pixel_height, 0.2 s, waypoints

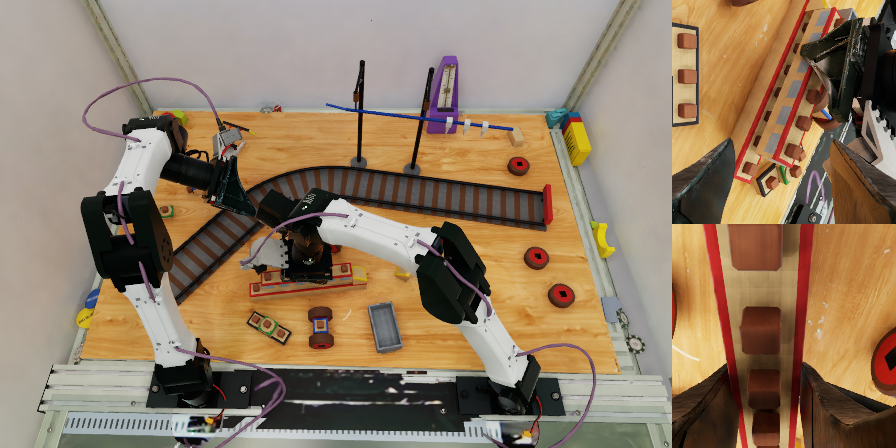R -55 885 404, -17 99 -3, -11 1 99, 31. L -198 782 509, 87 50 -1, 42 -75 -51, 52. Camera 953, -2 86 51, 100 2 0

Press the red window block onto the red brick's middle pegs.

R320277058499500498488 L248207171500500500501
